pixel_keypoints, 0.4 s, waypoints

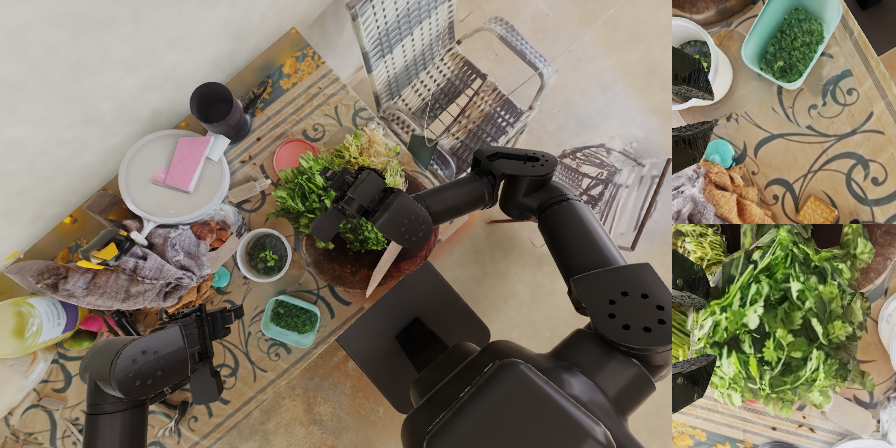R -4 -108 856, -22 -20 95, -75 -59 -30, 42. L -257 211 794, 1 6 100, -98 20 -1, 21. Camera 1027, 0 -6 -100

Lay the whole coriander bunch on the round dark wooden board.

R544493503535489501520472505 L376647500386632500404627500
